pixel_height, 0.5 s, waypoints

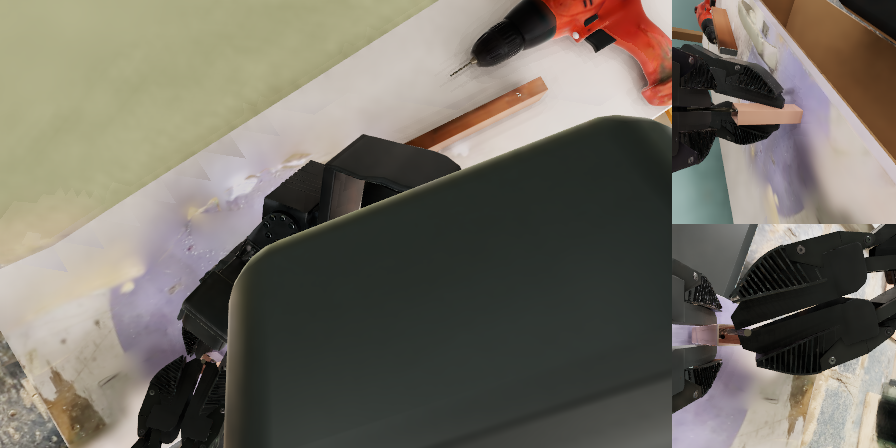R -132 791 -14, -43 71 -56, -80 -1 60, 16. L -133 718 -28, 20 54 81, -97 0 24, 4. Camera 824, 0 99 17, 100 0 0

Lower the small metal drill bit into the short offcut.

R215360034500500500484 L204375090500500500496
